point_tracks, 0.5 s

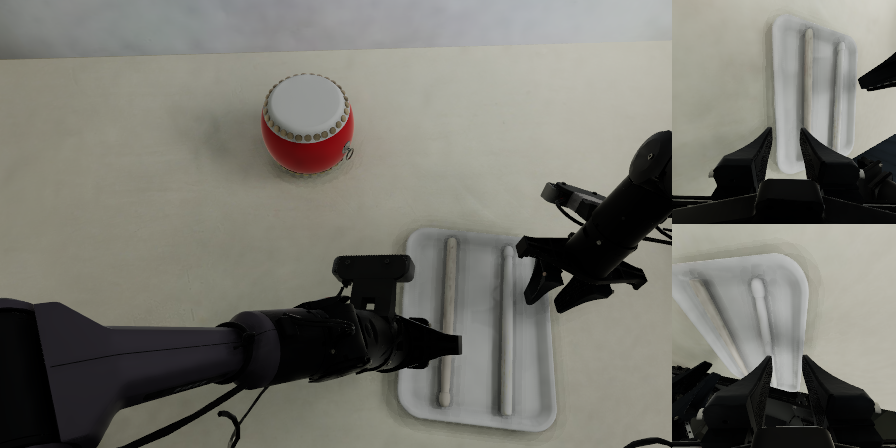R 273 93 688, -31 67 68, 95 26 18, 37. L 84 143 658, 41 19 89, 91 -4 -41, 37. Camera 706, 0 -47 -88
0: (609.1, 235.2, 0.607)
1: (528.4, 291.0, 0.683)
2: (567.6, 301.5, 0.693)
10: (370.5, 341.1, 0.550)
11: (427.4, 341.4, 0.646)
12: (382.8, 339.4, 0.669)

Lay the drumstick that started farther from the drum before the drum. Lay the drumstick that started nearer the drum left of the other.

0: (577.3, 244.4, 0.590)
1: (508.7, 285.6, 0.691)
2: (551.9, 292.4, 0.694)
10: (428.7, 351.0, 0.545)
11: (456.5, 339.5, 0.656)
12: (409.2, 335.7, 0.668)
